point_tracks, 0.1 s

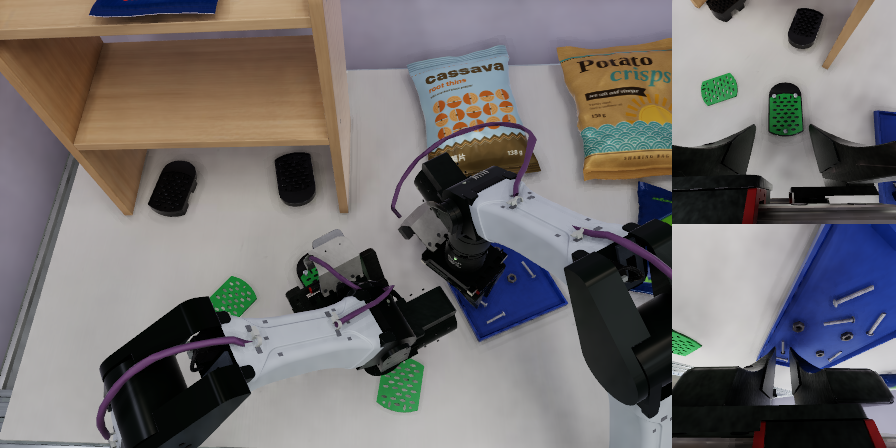R 216 107 867, 8 47 88, 69 -66 29, 20. L -7 104 848, -39 -42 82, 87 -45 18, 83. Camera 852, -8 -46 -88
0: (488.5, 261.2, 0.762)
1: (468.4, 302.8, 0.861)
2: (484.5, 284.7, 0.873)
10: (366.1, 340.5, 0.750)
11: (361.4, 277.3, 0.857)
12: (301.3, 309.9, 0.839)

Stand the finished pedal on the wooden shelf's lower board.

0: (488.5, 261.1, 0.762)
1: (468.2, 302.9, 0.861)
2: (484.7, 284.6, 0.873)
10: (365.7, 335.4, 0.770)
11: (360.7, 274.4, 0.878)
12: (302.4, 306.8, 0.859)
